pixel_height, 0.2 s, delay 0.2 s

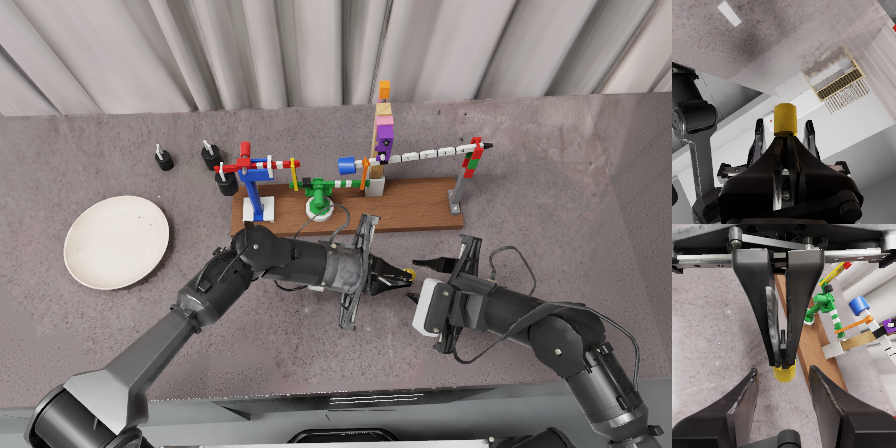R 118 653 239, -60 62 51, 22 -49 84, 42. L 93 637 236, 91 41 0, 22 -50 84, 4. Camera 852, 0 89 45, 100 0 0

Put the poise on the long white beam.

R415278188501502498501 L403278214500500500496
